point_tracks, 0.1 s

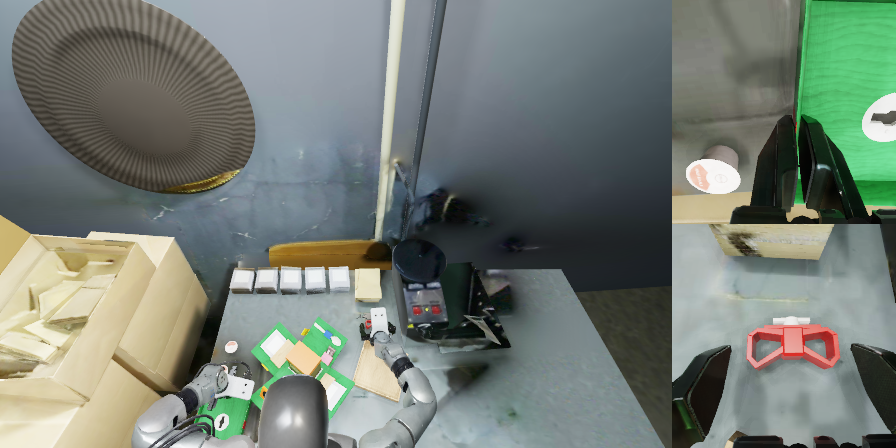R 136 353 1088, -3 -7 100, 100 -3 3, 81. L -323 517 942, 1 68 74, -13 73 -67, 3. Camera 1071, 1 -66 -75
0: (381.1, 340.2, 0.968)
1: (360.6, 325.4, 1.086)
2: (389.4, 324.4, 1.089)
10: (217.9, 382.7, 0.854)
11: (227.9, 398.8, 0.934)
12: (230.6, 390.5, 0.950)

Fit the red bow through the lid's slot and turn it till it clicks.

0: (381.0, 340.3, 0.975)
1: (360.5, 325.7, 1.093)
2: (389.3, 324.6, 1.096)
10: (218.0, 382.6, 0.854)
11: (228.2, 398.2, 0.935)
12: (230.5, 390.9, 0.949)
